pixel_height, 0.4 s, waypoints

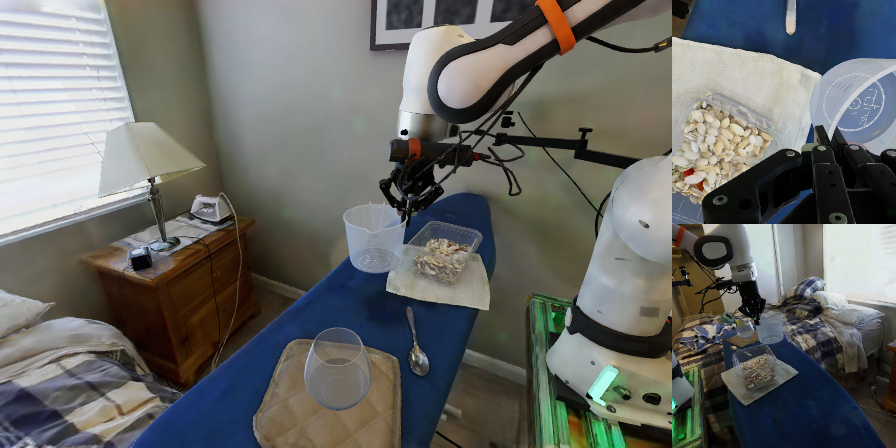R 145 274 625, -6 100 4, -100 -6 8, 6. Camera 438, 0 41 91, 100 0 0

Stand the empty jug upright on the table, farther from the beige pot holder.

R419192170499500501494
